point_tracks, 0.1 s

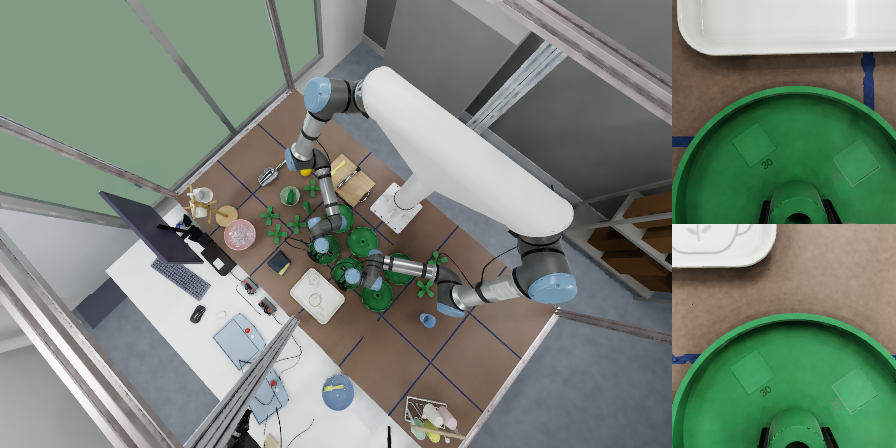R -77 166 1469, 0 18 98, -73 -67 12, 45. L 84 323 1441, 0 18 98, -73 -67 12, 44. Camera 1503, 0 -17 -98
0: (323.5, 247.7, 1.351)
1: (327.9, 252.4, 1.465)
2: (320.9, 245.7, 1.473)
10: (350.2, 274.6, 1.323)
11: (345.3, 270.3, 1.445)
12: (352.7, 277.2, 1.437)

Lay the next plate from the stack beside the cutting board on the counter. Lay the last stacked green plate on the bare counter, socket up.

0: (323.3, 247.2, 1.333)
1: (329.0, 252.9, 1.446)
2: (319.7, 244.2, 1.456)
10: (350.7, 274.6, 1.306)
11: (344.7, 269.2, 1.429)
12: (354.0, 278.2, 1.420)
